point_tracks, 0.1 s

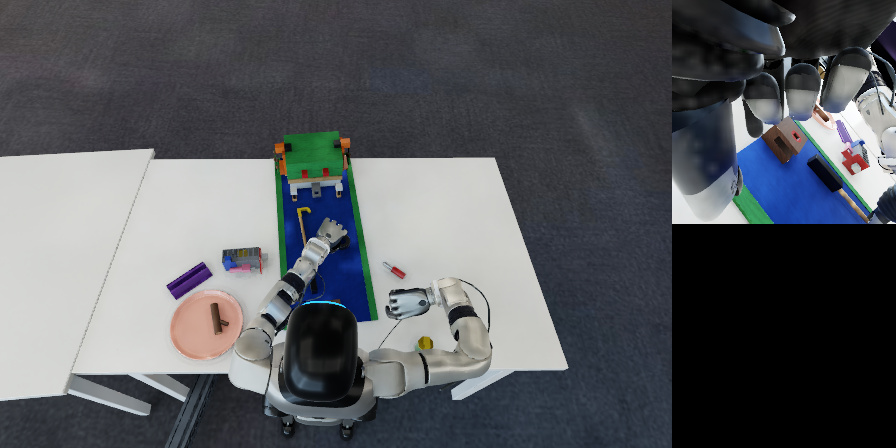R 154 206 1073, -30 -2 95, 88 -40 27, 36, tips -14 -73 126, -14 -122 125, -1 -83 78, 13 -85 73, 29 -88 66. L -1 54 1218, 23 42 88, 49 -83 27, 33, tips 20 67 134, 18 113 133, 19 80 82, 32 83 74, 44 86 63. Camera 1119, 2 -51 -86
0: (418.0, 313.7, 0.958)
1: (386.4, 308.2, 1.065)
2: (404.4, 298.6, 1.080)
3: (-0.014, -0.073, 0.126)
4: (-0.014, -0.122, 0.125)
5: (-0.001, -0.083, 0.078)
6: (0.013, -0.085, 0.073)
7: (0.029, -0.088, 0.066)
10: (325.3, 225.5, 1.113)
11: (340.2, 234.9, 1.225)
12: (331.4, 250.2, 1.211)
13: (0.020, 0.067, 0.134)
14: (0.018, 0.113, 0.133)
15: (0.019, 0.080, 0.082)
16: (0.032, 0.083, 0.074)
17: (0.044, 0.086, 0.063)

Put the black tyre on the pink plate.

0: (418.0, 313.7, 0.958)
1: (386.8, 308.0, 1.066)
2: (404.1, 298.8, 1.080)
10: (325.6, 225.9, 1.115)
11: (340.9, 234.6, 1.228)
12: (331.2, 251.2, 1.212)
13: (0.020, 0.068, 0.134)
14: (0.018, 0.112, 0.133)
